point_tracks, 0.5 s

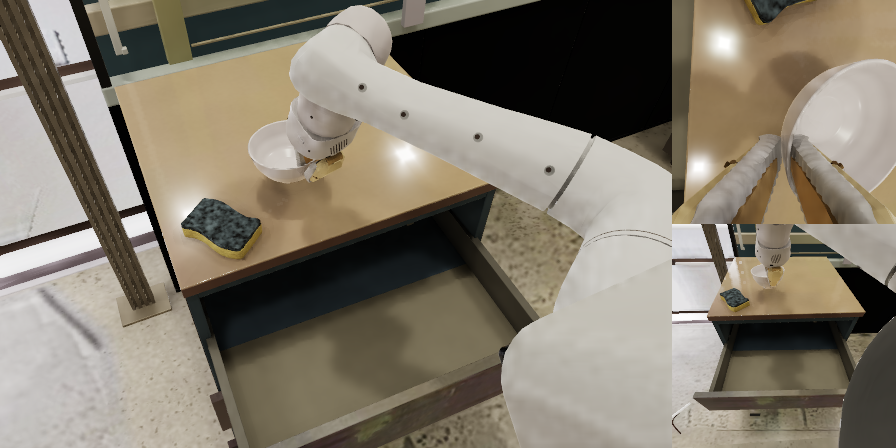R -45 -81 869, -22 41 89, -56 -80 22, 4. Camera 939, 0 -67 -74
0: (322.4, 128.9, 0.763)
1: (311.1, 178.0, 0.867)
2: (302.6, 165.9, 0.872)

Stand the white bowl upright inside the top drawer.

0: (354.6, 155.6, 0.720)
1: (337.5, 202.3, 0.824)
2: (329.9, 191.6, 0.828)
